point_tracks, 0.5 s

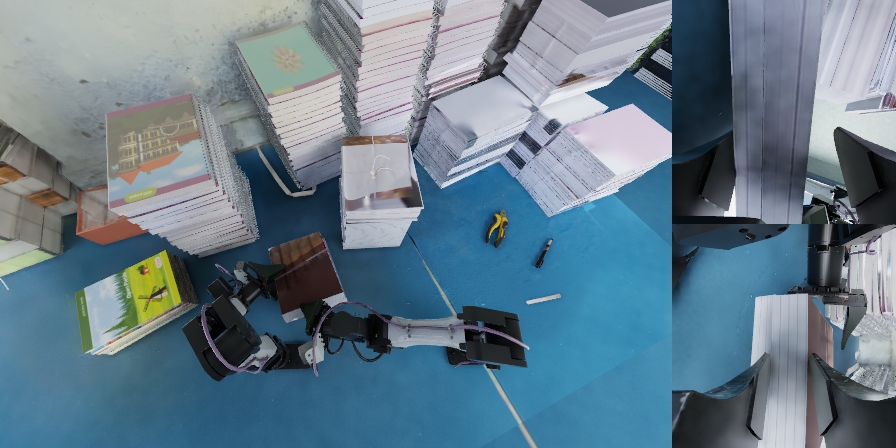R -91 263 777, -91 5 42, -26 -84 -47, 38. L -175 169 879, 61 -56 56, -1 -71 -70, 85. Camera 921, -2 -45 -89
0: (342.5, 316.9, 0.727)
1: (308.4, 319.6, 0.791)
2: (302.1, 306.2, 0.764)
10: (255.9, 300.5, 0.812)
11: (281.3, 264.9, 0.843)
12: (286.0, 283.2, 0.916)

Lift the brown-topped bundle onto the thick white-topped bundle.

0: (342.4, 316.7, 0.727)
1: (306.2, 315.0, 0.781)
2: (304.0, 310.4, 0.772)
10: (256.6, 301.0, 0.815)
11: (283.3, 271.5, 0.870)
12: (285.3, 279.1, 0.899)
